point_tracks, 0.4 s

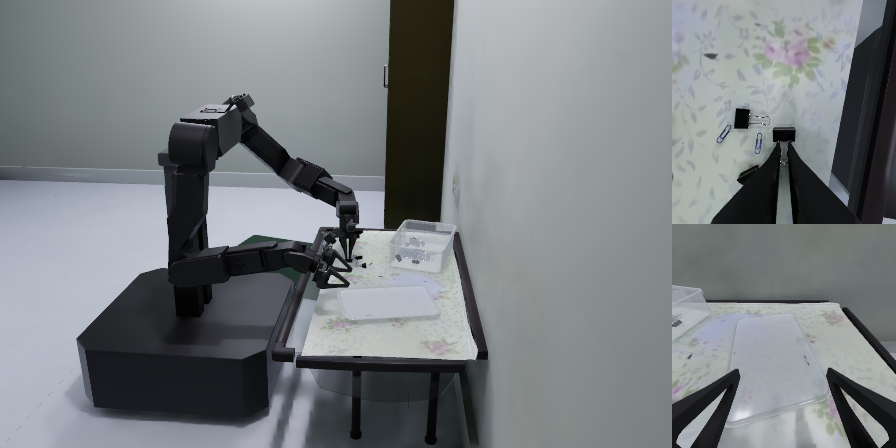R 31 150 1700, 92 38 3, -10 33 -94, 99. L 42 110 2035, 2 100 -10, -100 1 -10, 9. Camera 828, 0 -94 -34
0: (308.1, 260.3, 1.696)
1: (348.5, 267.9, 1.755)
2: (344.9, 285.1, 1.644)
10: (347.5, 221.3, 2.047)
11: (343.9, 256.0, 2.034)
12: (352.2, 255.9, 2.037)

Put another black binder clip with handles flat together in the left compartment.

0: (307.9, 261.3, 1.696)
1: (348.3, 268.7, 1.756)
2: (344.6, 286.1, 1.644)
10: (349.3, 217.8, 2.049)
11: (347.6, 252.5, 2.036)
12: (354.3, 252.3, 2.038)
